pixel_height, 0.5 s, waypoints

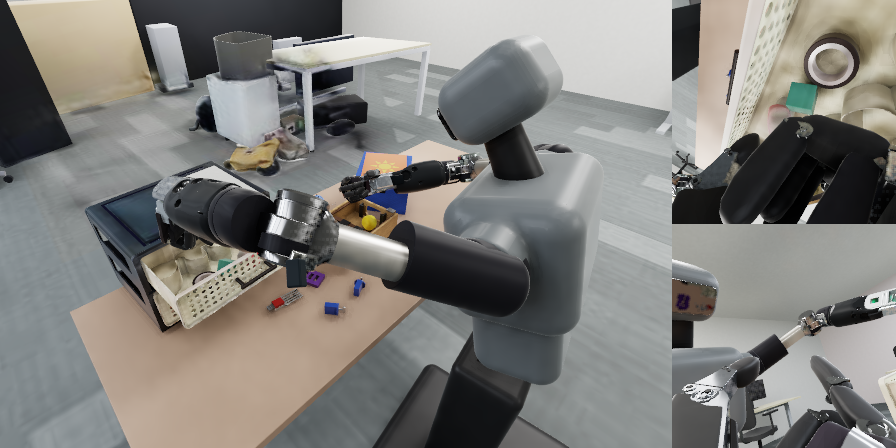R 56 420 775, -8 -60 -80, -96 25 -9, 41, tips 23 16 162, 9 67 151, -2 34 79, -16 33 80, -26 24 71. L -232 445 548, 41 88 23, -89 33 30, 43, tips -23 14 163, -11 67 149, 2 34 81, 17 33 81, 27 23 72. Camera 679, 0 59 81, 100 0 0

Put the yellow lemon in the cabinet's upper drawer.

R359176259500500500507t500501500i500500500 L273206262520561515507t500500500i500500500
